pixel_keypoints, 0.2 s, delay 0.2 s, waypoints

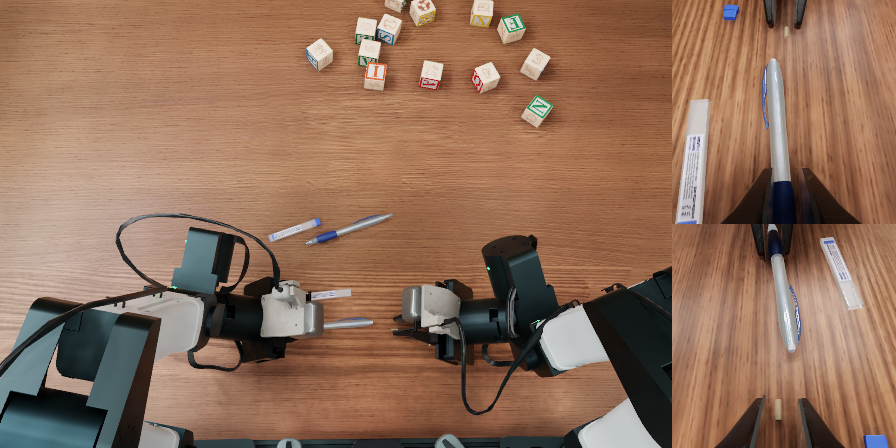R 90 139 888, -83 14 54, 5 -94 33, 17. L -33 138 884, 79 19 58, 1 94 -33, 15. Camera 898, 0 -32 -95

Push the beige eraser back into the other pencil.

R652645500567668502568640497 L397638500476667502476641498
